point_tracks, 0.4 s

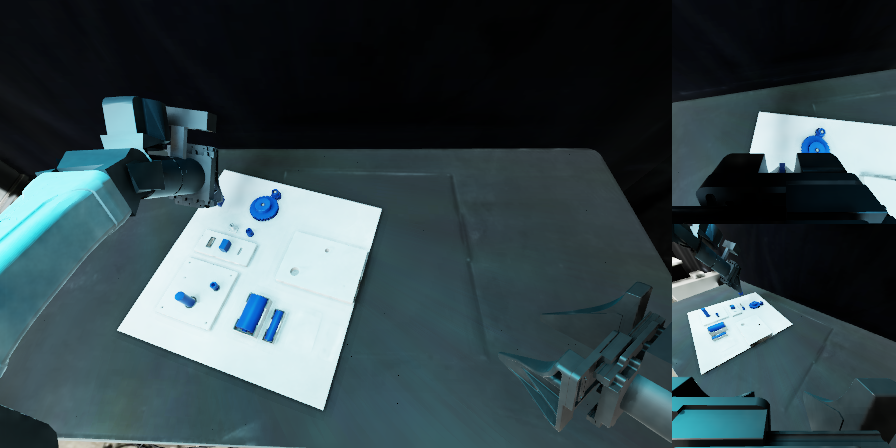R 228 138 340, -46 -33 82, 83 -49 27, 73. L -231 -50 562, 13 -17 98, 98 16 -10, 7. Camera 530, -3 -51 -86
0: (677.6, 437.7, 0.241)
1: (504.0, 366.9, 0.327)
2: (555.7, 318.7, 0.352)
10: (174.8, 204.9, 0.444)
11: (222.9, 199.4, 0.560)
12: (210.0, 197.3, 0.563)

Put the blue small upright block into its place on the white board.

0: (677.5, 437.7, 0.241)
1: (503.9, 366.9, 0.327)
2: (555.6, 318.7, 0.352)
10: (140.8, 228.0, 0.406)
11: (201.9, 218.2, 0.521)
12: (192.0, 215.6, 0.524)
